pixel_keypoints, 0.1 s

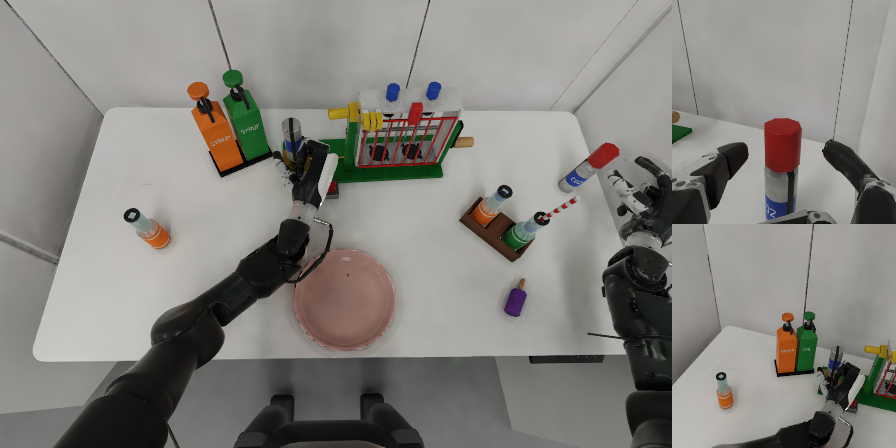R 564 -109 689, -39 -82 42, 92 -35 16, 55, tips 3 111 186, 5 189 179, 0 118 110, -25 125 117, -49 124 113. L -101 -164 766, -68 -67 30, 74 -61 29, 46, tips 5 117 191, 5 181 186, 10 119 114, 34 124 118, 58 125 113. Camera 717, 3 -40 -92

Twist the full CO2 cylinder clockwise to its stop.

R838491500773427500805406501t500500500i500499500 L489436495465368495438396492t500500500i500500500
